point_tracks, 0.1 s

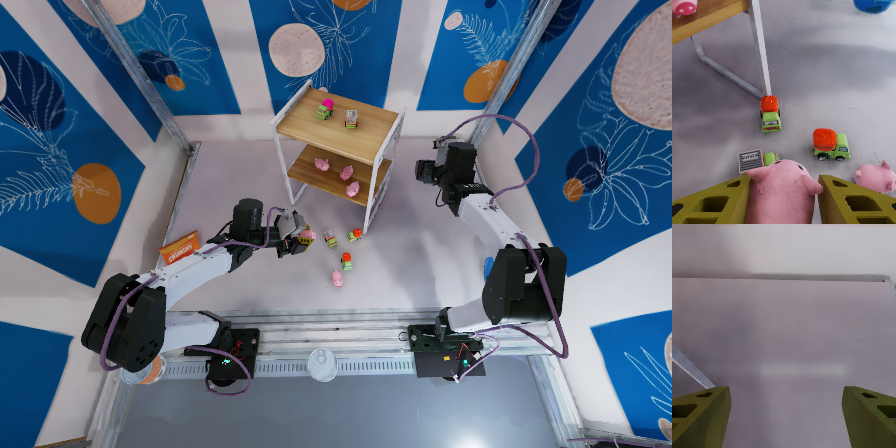R 289 -177 836, -2 -49 87, 100 -3 1, 57. L -80 32 791, 87 -2 49, 27 85 -46, 30. Camera 850, -1 -50 -87
0: (446.9, 178.9, 0.732)
1: (419.5, 165.4, 0.836)
2: (445.0, 164.8, 0.837)
10: (265.6, 237.2, 0.733)
11: (309.7, 243.2, 0.779)
12: (305.7, 227.9, 0.802)

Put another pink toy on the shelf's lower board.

0: (446.8, 178.8, 0.732)
1: (419.4, 165.3, 0.836)
2: (445.0, 164.7, 0.837)
10: (260.6, 221.5, 0.687)
11: (302.4, 208.1, 0.751)
12: (296.0, 201.4, 0.762)
